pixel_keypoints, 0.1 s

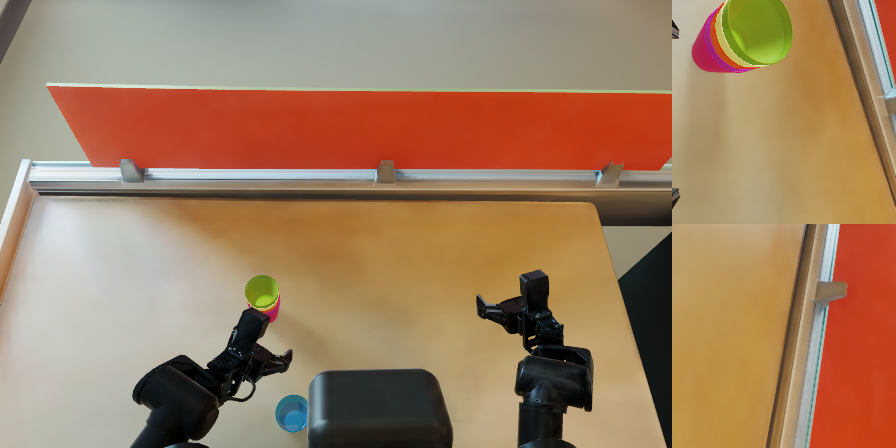R 363 146 1265, -23 -42 88, 96 -24 14, 107. L -140 249 1204, 35 -17 92, 86 46 -24, 95. Camera 1337, 2 -49 -87

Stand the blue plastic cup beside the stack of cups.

L408738492461725492414680494
